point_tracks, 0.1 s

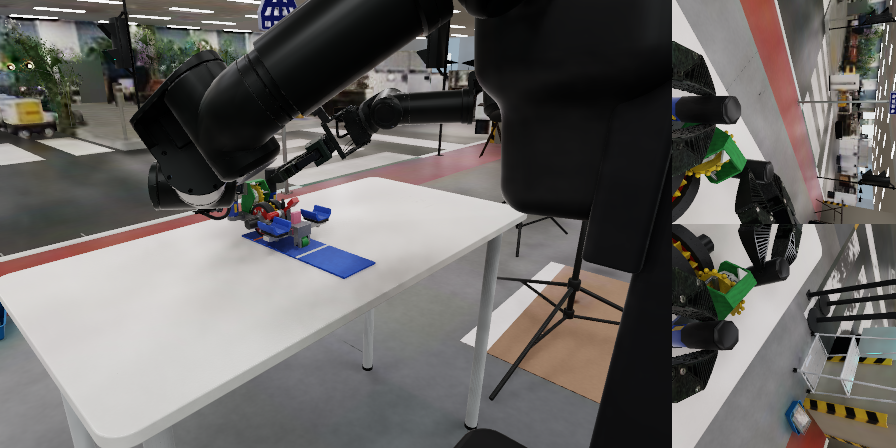R -163 -114 1148, -85 50 14, -4 -32 95, 27. L -249 -82 1060, -2 -6 100, 100 -2 2, 27. Camera 403, 0 -94 -34
0: (311.8, 155.0, 1.132)
1: (271.2, 181.7, 1.126)
2: (273.0, 177.6, 1.170)
10: (218.7, 188.2, 0.940)
11: (240.7, 189.1, 1.061)
12: (220.8, 189.5, 1.060)

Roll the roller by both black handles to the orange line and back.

0: (310.7, 155.3, 1.133)
1: (270.7, 180.8, 1.140)
2: (271.5, 179.0, 1.159)
10: (217.8, 188.0, 0.942)
11: (234.2, 189.0, 1.062)
12: (225.8, 189.1, 1.062)
